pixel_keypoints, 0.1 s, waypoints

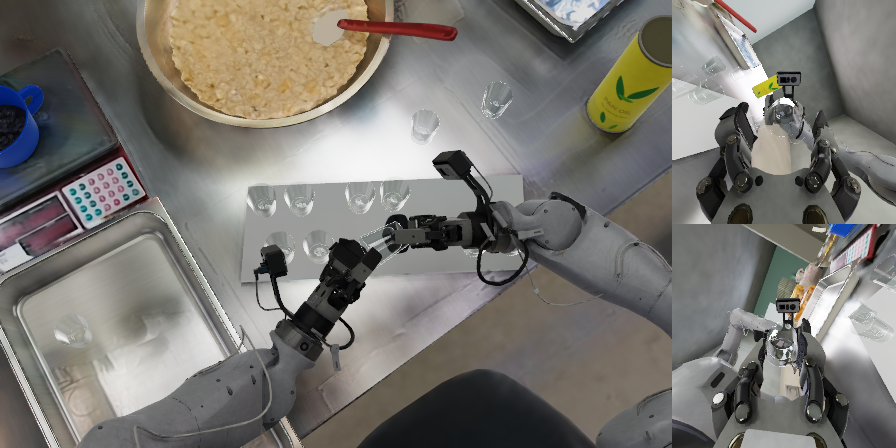R 84 17 1022, -98 6 -21, -21 -7 97, 43. L 44 39 1014, 59 -80 7, 21 7 -97, 81. Camera 1194, 0 -31 -95

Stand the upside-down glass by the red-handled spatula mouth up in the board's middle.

R632509500559518521555516481 L489632501546539500528529504
